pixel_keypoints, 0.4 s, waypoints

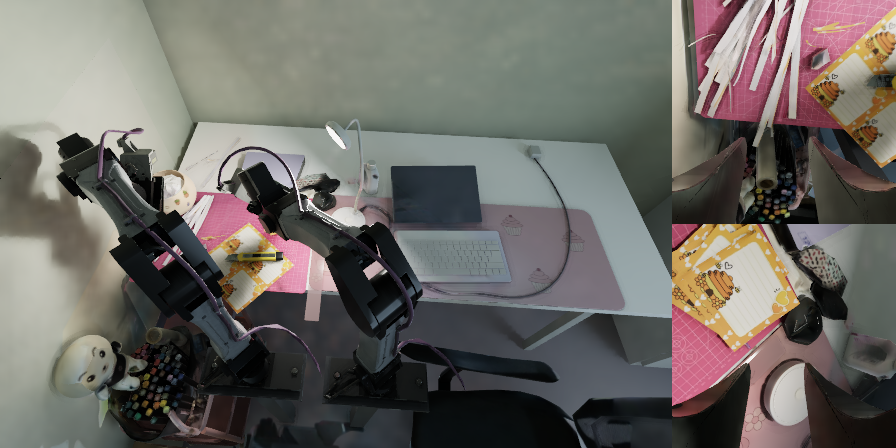R -119 -48 894, -16 -24 96, 49 -86 -13, 37. L -411 -5 811, -2 14 99, 100 -2 2, 43. Camera 856, 1 -56 -83

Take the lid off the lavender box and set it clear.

R433478606426470589428443580 L284485508330497506300497507
